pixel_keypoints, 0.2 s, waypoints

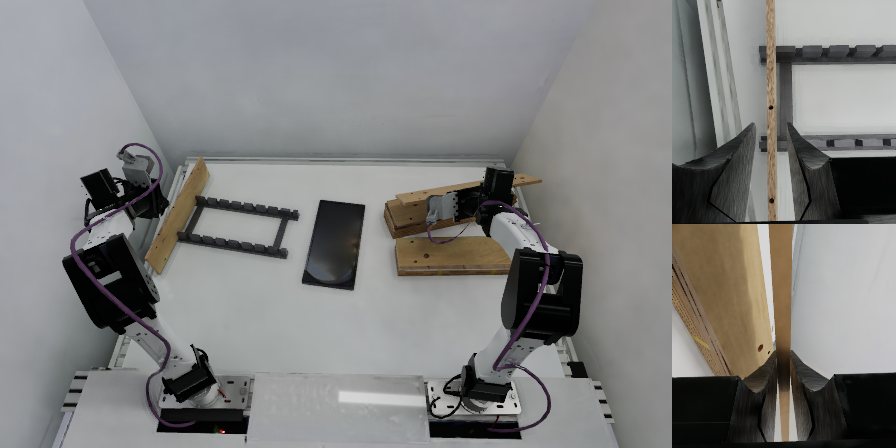R 347 -84 1027, -24 -29 93, -14 -94 -32, 8. L -473 -63 1029, 16 -41 90, 98 15 -11, 24. Camera 972, -1 -57 -82

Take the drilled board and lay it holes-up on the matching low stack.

R652465507621453500621442502 L299492500333467501320464500
